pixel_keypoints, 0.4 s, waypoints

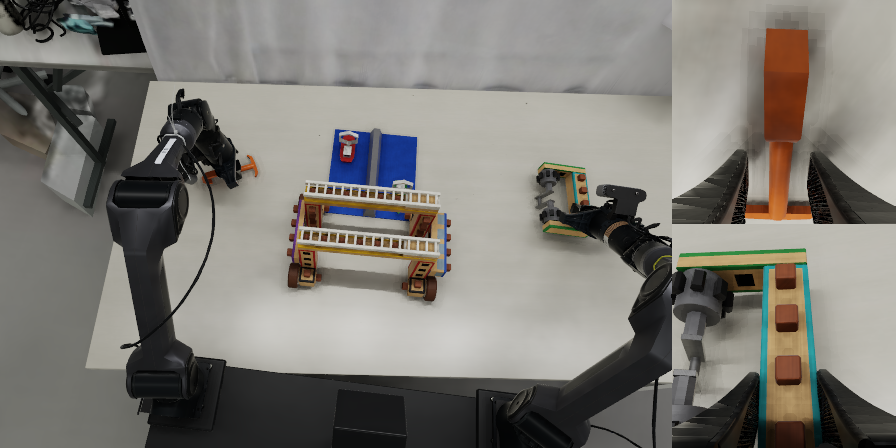R 533 -30 997, 0 -38 93, 99 13 5, 31. L -236 -125 1062, 15 33 93, -38 -85 37, 34. Camera 950, 2 -39 -92

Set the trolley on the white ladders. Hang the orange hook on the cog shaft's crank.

R777512500742478501751481499 L378381504395407502401432505
